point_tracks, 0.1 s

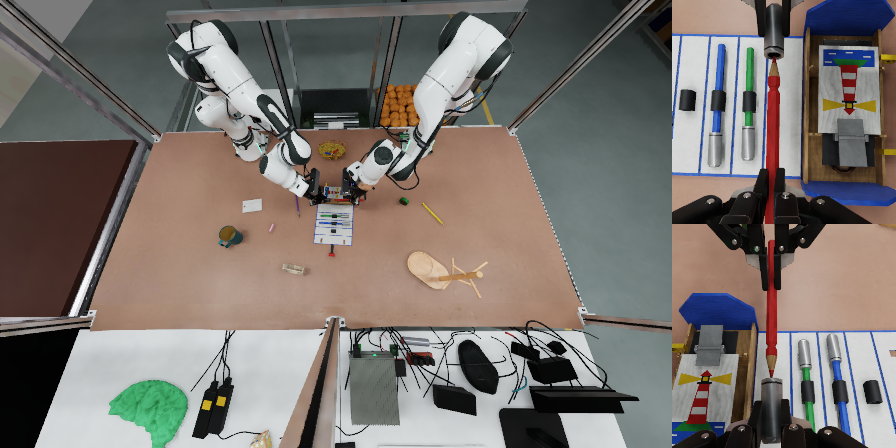R -60 -125 1010, 63 29 72, -5 94 -33, 17. L 77 -124 995, -25 31 92, 5 -94 33, 9. Camera 1039, -2 -33 -94
0: (307.0, 189.8, 0.924)
1: (324.6, 196.3, 1.016)
2: (324.1, 202.8, 1.004)
10: (359.8, 188.0, 0.885)
11: (351.3, 196.8, 1.000)
12: (351.2, 202.0, 0.990)

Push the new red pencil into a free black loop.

0: (307.8, 190.0, 0.924)
1: (325.1, 197.9, 1.013)
2: (324.8, 201.4, 1.007)
10: (358.7, 188.1, 0.884)
11: (350.9, 197.7, 0.998)
12: (350.8, 201.3, 0.992)
